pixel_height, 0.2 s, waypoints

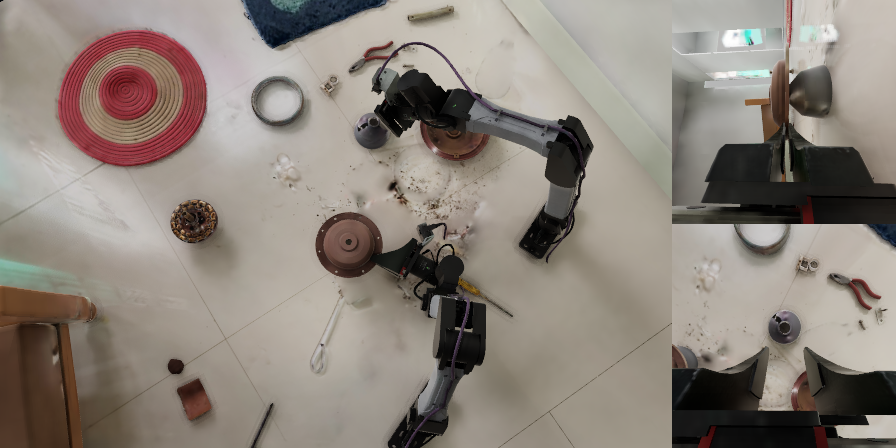R 137 1237 542, -60 72 35, 50 0 86, 55. L 108 1319 188, -87 6 49, 4 100 -5, 4. Camera 1391, 0 98 21, 100 0 0

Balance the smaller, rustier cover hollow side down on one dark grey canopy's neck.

R388116153499499500499 L377258069500500500496
